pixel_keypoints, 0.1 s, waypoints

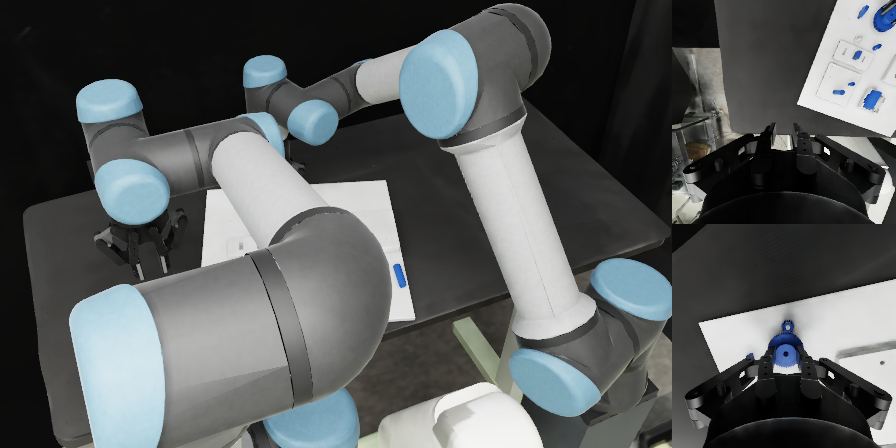R -126 -57 1424, 0 73 68, 99 9 -9, 31. L -279 61 1057, 0 73 68, 91 -28 30, 27. Camera 974, 0 -73 -68

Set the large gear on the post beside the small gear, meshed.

R435389502434459500444461502 L301472499332553500299568499
